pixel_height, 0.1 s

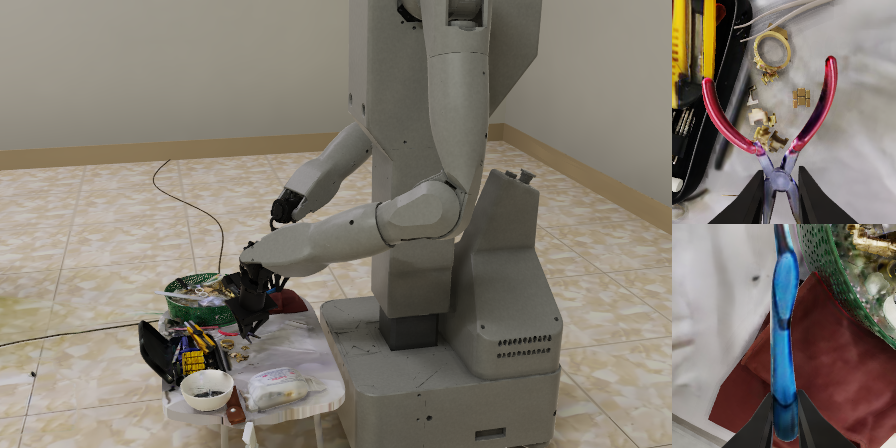R -158 875 1908, -15 97 -18, -71 2 71, 15. L -207 864 1634, -17 95 27, 80 -2 60, 21. Base. Camera 937, 0 34 94, 100 0 0

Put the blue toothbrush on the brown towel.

R281284059501491499493 L256334073499508501494 B500500500
